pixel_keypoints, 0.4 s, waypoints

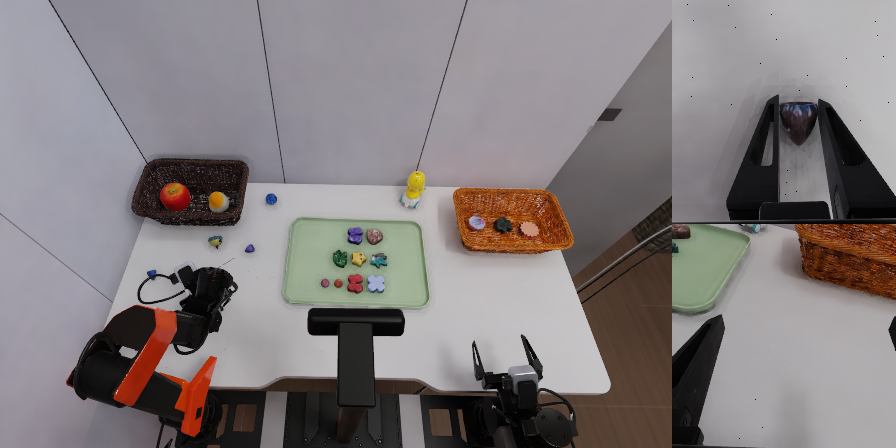R 341 248 775, -5 -79 61, 98 -15 -11, 94. L -331 163 938, -35 -16 92, 84 -49 24, 21. Camera 900, 2 -56 -83

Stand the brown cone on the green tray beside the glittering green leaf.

L394575492405570497399578504
